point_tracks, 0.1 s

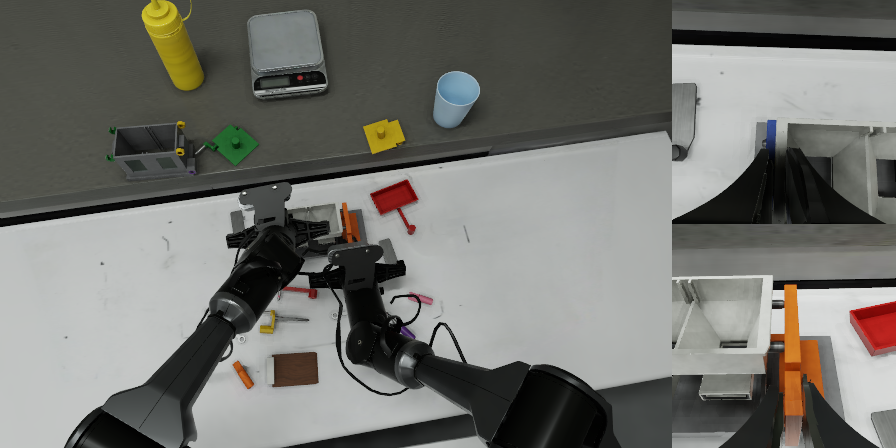R 26 40 779, -13 -60 79, 99 -13 6, 8. L -97 1 760, -7 -21 98, 99 -14 5, 6. Camera 794, 0 -38 -92
0: (362.5, 295.4, 0.684)
1: (342.9, 247.5, 0.778)
2: (358.3, 245.4, 0.780)
10: (276.0, 241.7, 0.643)
11: (287.5, 223.7, 0.760)
12: (272.8, 225.7, 0.759)

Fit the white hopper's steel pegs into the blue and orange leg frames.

0: (361.4, 295.4, 0.683)
1: (343.9, 247.4, 0.778)
2: (355.0, 245.8, 0.779)
10: (276.0, 241.6, 0.643)
11: (285.7, 223.8, 0.760)
12: (274.3, 225.3, 0.759)
